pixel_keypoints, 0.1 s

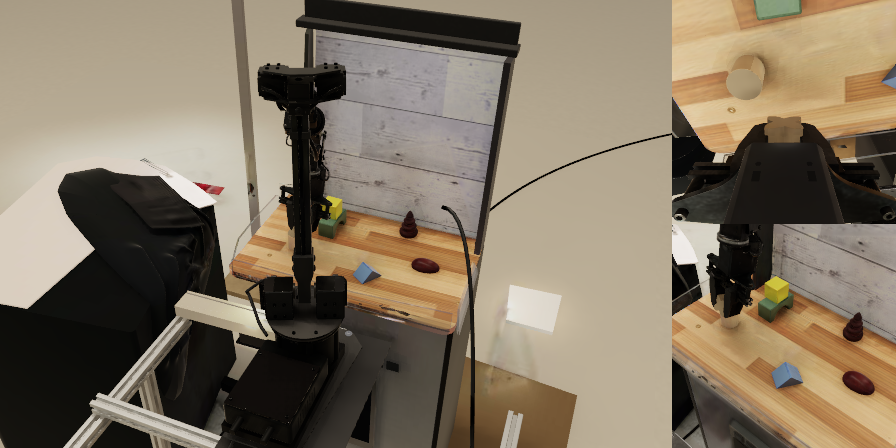R -56 1 1119, -11 90 43, 84 31 -45, 24. Camera 723, 0 -81 -58

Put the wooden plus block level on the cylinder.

R492395519462486507473499505
